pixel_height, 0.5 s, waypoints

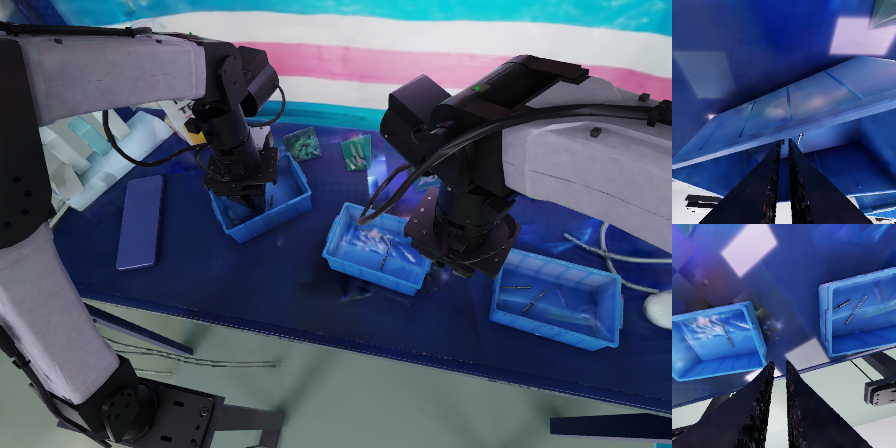R 91 460 178, 2 100 -3, 84 -4 -55, 15. L -183 529 316, 0 99 -16, 100 0 3, 11. Camera 550, -10 88 46, 99 11 0

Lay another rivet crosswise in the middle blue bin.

R544293079502538501501 L258207017499500501499
